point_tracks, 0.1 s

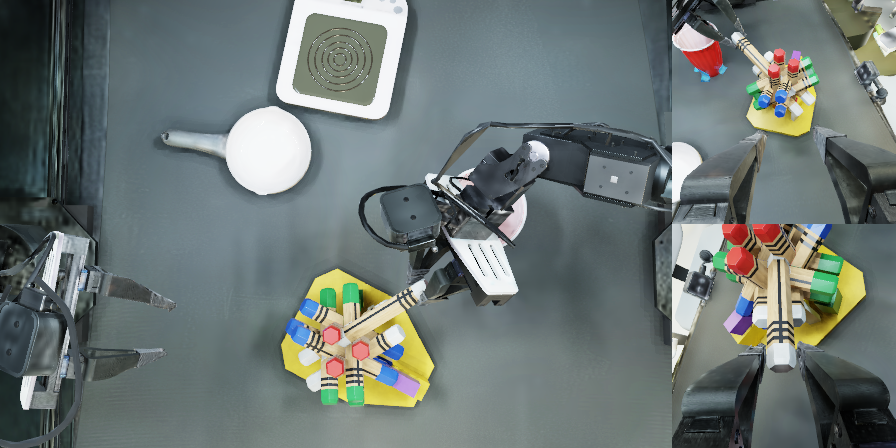R 94 73 708, -45 63 64, -30 -78 56, 22. L -171 102 610, 86 19 47, -19 98 -6, 35. Camera 863, -6 -7 -100
0: (484.1, 221.5, 0.632)
1: (427.0, 304.9, 0.696)
2: (413.2, 273.7, 0.720)
10: (22.6, 313.5, 0.554)
11: (152.8, 357.6, 0.609)
12: (164.5, 301.1, 0.612)

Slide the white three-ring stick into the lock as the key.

0: (479.1, 224.3, 0.632)
1: (417.1, 298.5, 0.702)
2: (410.6, 283.5, 0.713)
10: (22.6, 313.5, 0.553)
11: (152.7, 358.3, 0.608)
12: (164.7, 300.5, 0.612)
